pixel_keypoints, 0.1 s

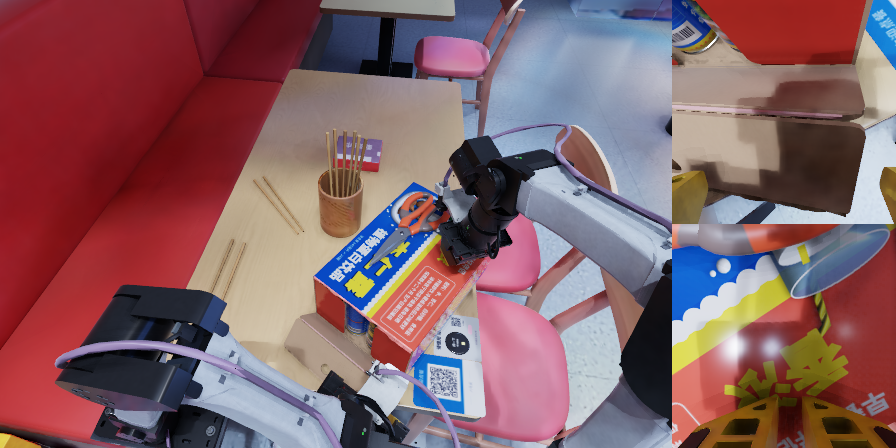R 218 57 704, -6 48 87, 95 -23 19, 12. L 46 296 655, 20 3 98, 82 54 -19, 91. Camera 725, 0 -65 -76

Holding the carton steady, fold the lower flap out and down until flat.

R642506523611557518624552517 L513812503553793502496727503
